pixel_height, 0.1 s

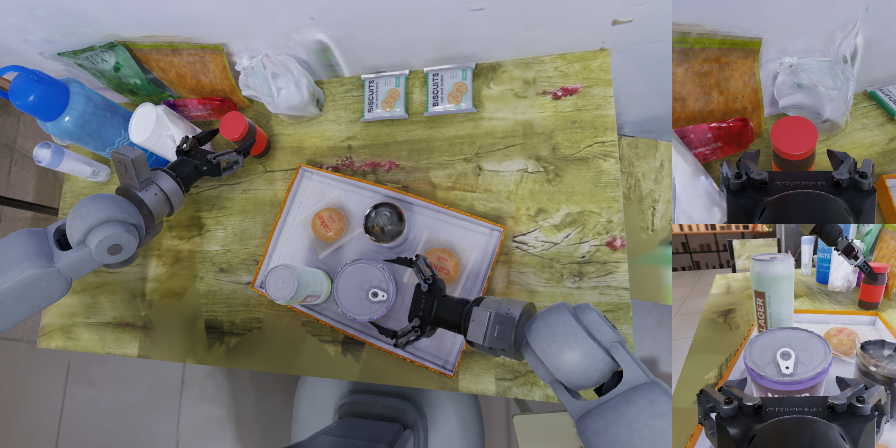R -123 665 13, -86 46 24, 27 0 96, 101. L -381 630 305, 28 64 71, 93 1 -37, 81. Camera 719, -27 94 18, 96 28 0

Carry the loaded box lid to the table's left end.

R399302069499501497491 L225146114500500500501
